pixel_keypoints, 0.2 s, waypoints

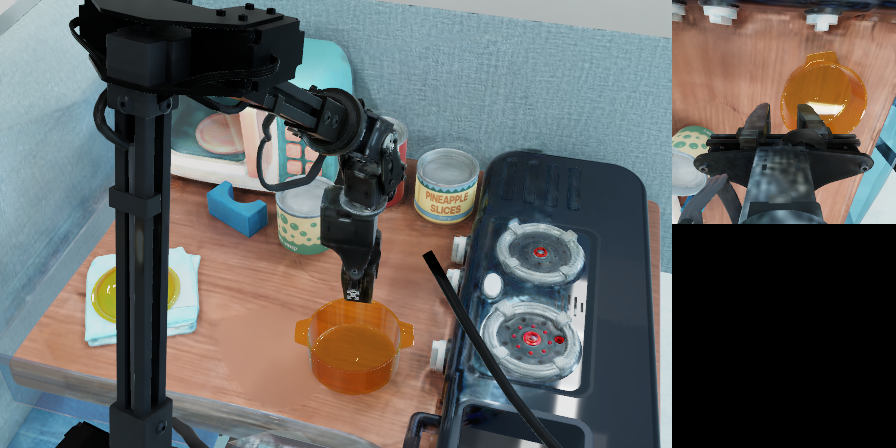R 24 51 770, -1 73 68, -18 67 -72, 26. Camera 626, 0 -74 -68

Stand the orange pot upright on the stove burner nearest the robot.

R528446513527564514520623509
